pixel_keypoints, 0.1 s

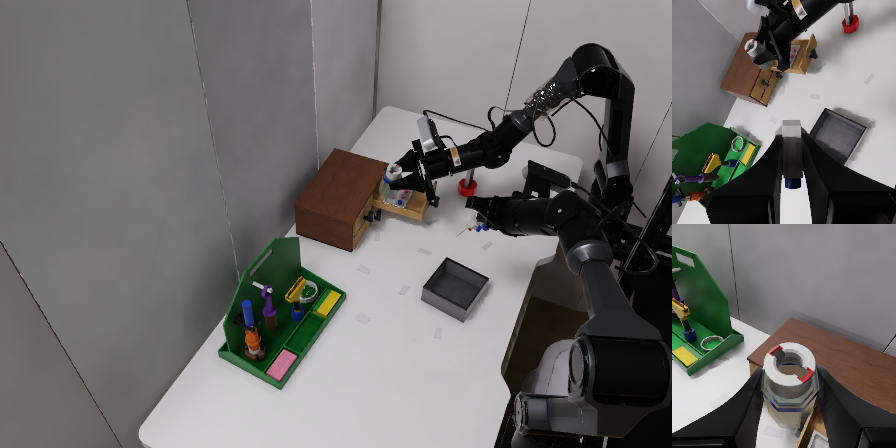R 124 -102 1316, -95 26 16, -11 -78 61, 40. L 266 -15 1057, -33 -2 94, 90 29 32, 14. Camera 1046, 0 -70 -71

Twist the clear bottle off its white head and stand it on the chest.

R598397513547428523546405520 L693488500654489498645485502
